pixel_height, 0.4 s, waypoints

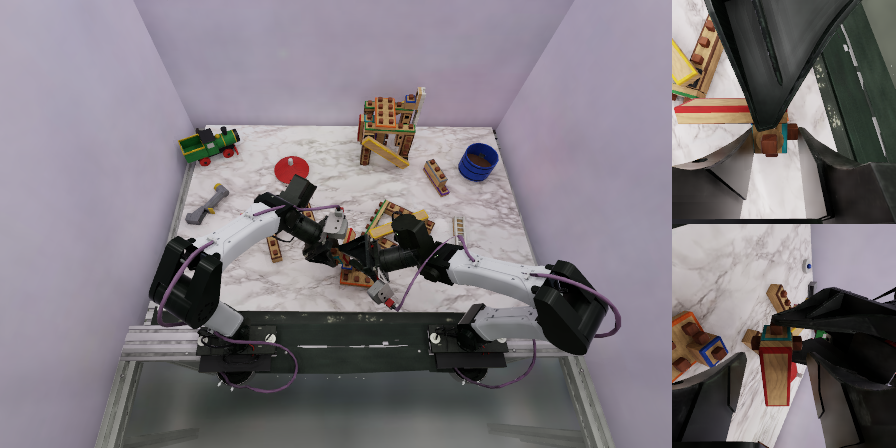R 53 798 342, -90 43 -8, -44 -88 19, 66. L 18 802 352, 81 52 -26, -25 -10 -96, 42. Camera 939, 2 87 48, 100 -2 0

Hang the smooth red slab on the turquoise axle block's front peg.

R361261135486507492499 L329259131479480522458
